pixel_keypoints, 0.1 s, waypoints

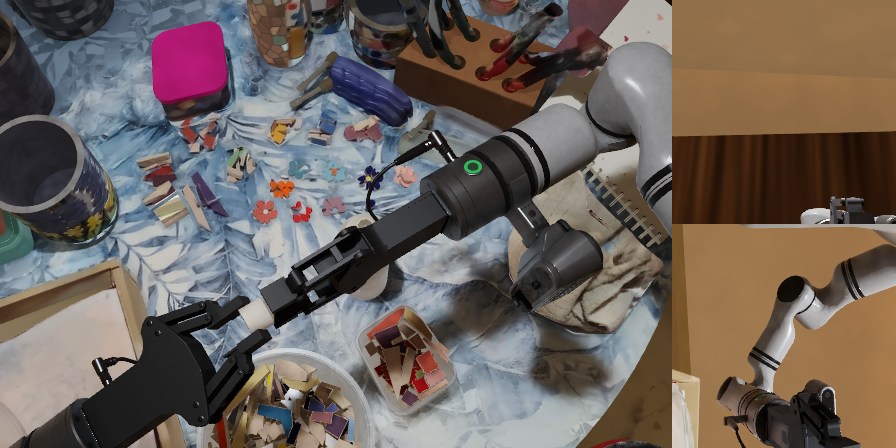R -38 56 509, -85 48 -22, 3 -36 -93, 39. L -67 74 504, 80 -58 -14, 53 80 -30, 21. Camera 797, 0 -35 -94

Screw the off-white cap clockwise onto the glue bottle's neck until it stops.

R573509496439640493434612501 L281786498413669507400635494
